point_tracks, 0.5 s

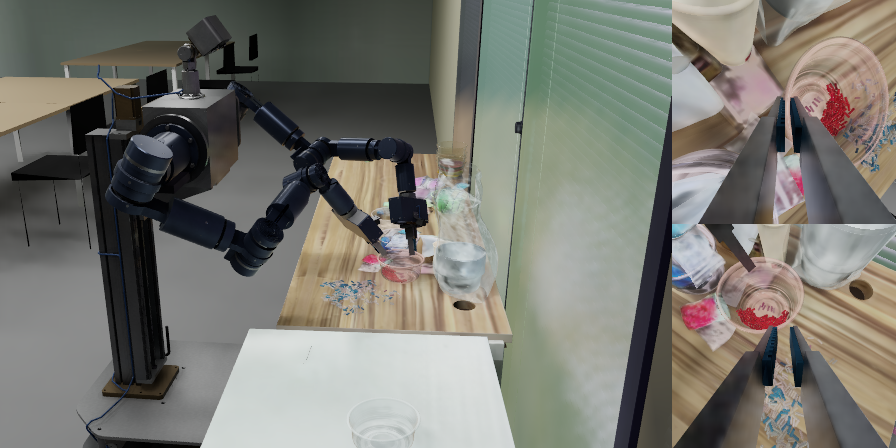R 125 73 1944, 56 66 51, 45 28 -85, 12. L 232 82 2079, 9 99 -11, -58 -4 -81, 5. Camera 854, 0 -94 -34
0: (357.3, 222.0, 1.883)
1: (377.5, 248.3, 1.958)
2: (383.2, 251.8, 1.930)
10: (409.0, 211.7, 2.092)
11: (410.9, 251.0, 2.068)
12: (415.0, 251.1, 2.089)

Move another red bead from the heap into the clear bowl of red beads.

0: (366.0, 244.6, 1.908)
1: (375.8, 276.3, 1.980)
2: (382.6, 279.8, 1.954)
10: (409.0, 211.7, 2.092)
11: (411.2, 251.1, 2.070)
12: (414.6, 251.1, 2.087)
